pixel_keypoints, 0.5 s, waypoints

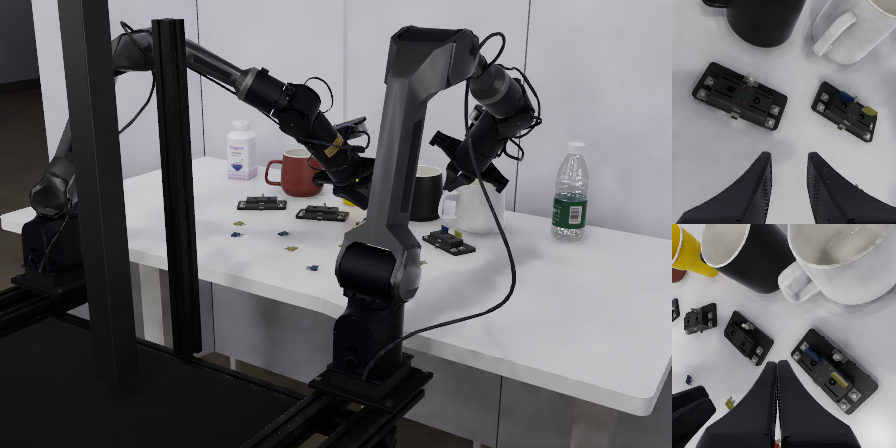R 200 -70 1421, -30 50 81, 80 60 -8, 0. L 61 -42 1434, 54 63 55, 78 -14 -61, 24. Camera 500, 0 -95 -32

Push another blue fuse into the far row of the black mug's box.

R587388541572440545579453540 L441382537480464529462478505
